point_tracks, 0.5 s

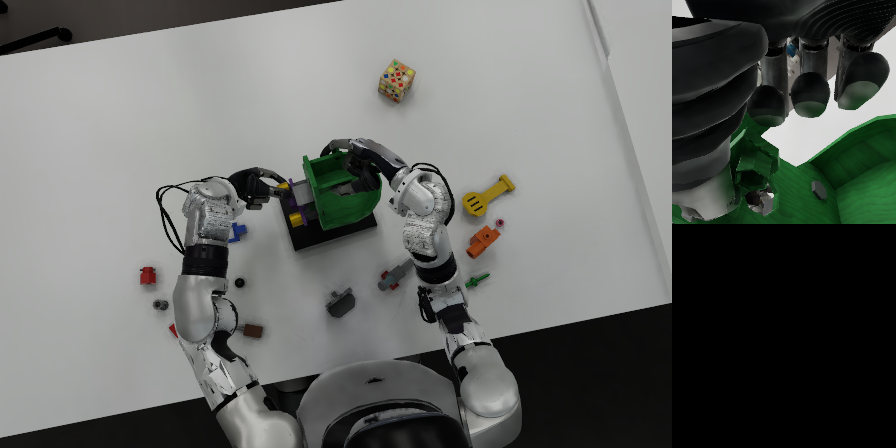R -5 -77 686, -81 34 47, 27 94 -21, 49, tips -11 -71 135, -12 -133 134, 2 -77 89, 16 -82 84, 33 -86 75. L -91 -60 777, 95 14 28, -19 -45 87, 35, tips -6 73 135, -8 120 133, 3 80 84, 18 83 80, 32 84 73. Camera 864, 0 -24 -97
0: (399.6, 142.6, 0.630)
1: (326.9, 155.2, 0.694)
2: (338.5, 195.3, 0.679)
3: (-0.011, -0.071, 0.135)
4: (-0.012, -0.133, 0.134)
5: (0.002, -0.077, 0.089)
6: (0.016, -0.082, 0.084)
7: (0.033, -0.086, 0.075)
10: (216.4, 179.1, 0.743)
11: (283.8, 184.9, 0.801)
12: (286.6, 196.5, 0.753)
13: (-0.006, 0.073, 0.135)
14: (-0.008, 0.120, 0.133)
15: (0.003, 0.080, 0.084)
16: (0.018, 0.083, 0.080)
17: (0.032, 0.084, 0.073)

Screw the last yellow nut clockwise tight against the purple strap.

0: (399.7, 142.7, 0.630)
1: (328.1, 159.3, 0.692)
2: (337.3, 191.1, 0.680)
3: (-0.011, -0.070, 0.135)
10: (213.9, 179.5, 0.744)
11: (281.2, 186.2, 0.801)
12: (283.9, 196.3, 0.758)
13: (-0.006, 0.074, 0.134)
14: (-0.007, 0.119, 0.133)
